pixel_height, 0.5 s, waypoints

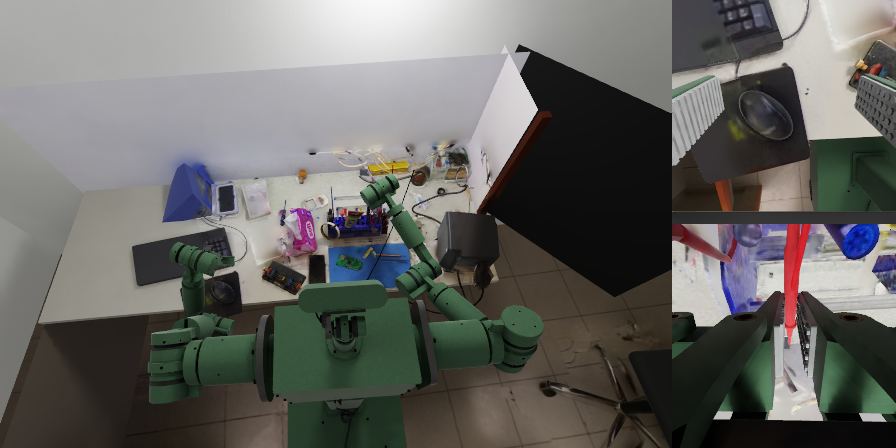R 127 1217 839, -11 89 45, -99 -9 -6, 8. L -454 1197 529, -1 95 31, 100 -1 4, 85. Camera 1395, -2 86 50, 100 2 0

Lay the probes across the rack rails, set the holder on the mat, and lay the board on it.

R372197173500500500517
